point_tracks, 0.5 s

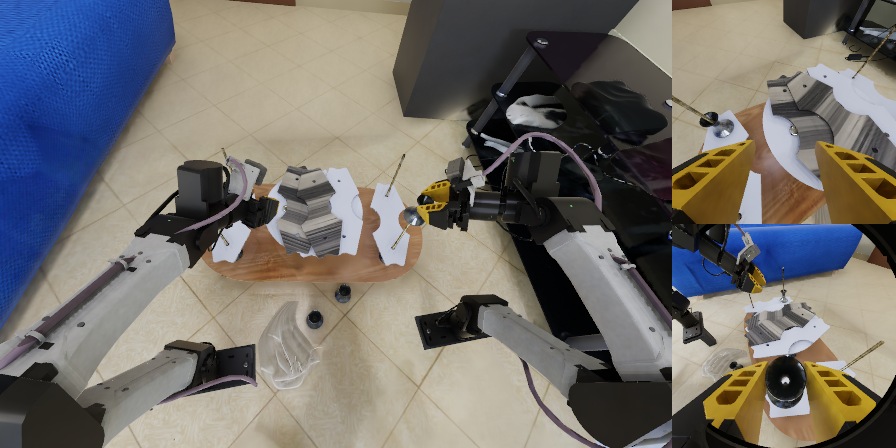R 191 -47 533, -88 -11 47, 36 -79 49, 35. L -180 -64 596, 32 -33 89, 90 40 -18, 58. Camera 835, 8 -50 -86
0: (490.2, 206.6, 0.476)
1: (422.4, 212.0, 0.519)
2: (427.3, 192.7, 0.546)
10: (225.1, 211.1, 0.489)
11: (275.0, 203.3, 0.589)
12: (247.6, 191.1, 0.603)

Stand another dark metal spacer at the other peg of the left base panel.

0: (490.2, 206.6, 0.476)
1: (424.0, 205.6, 0.528)
2: (425.8, 198.7, 0.537)
10: (250.1, 238.4, 0.475)
11: (292.4, 222.8, 0.580)
12: (261.9, 211.9, 0.587)
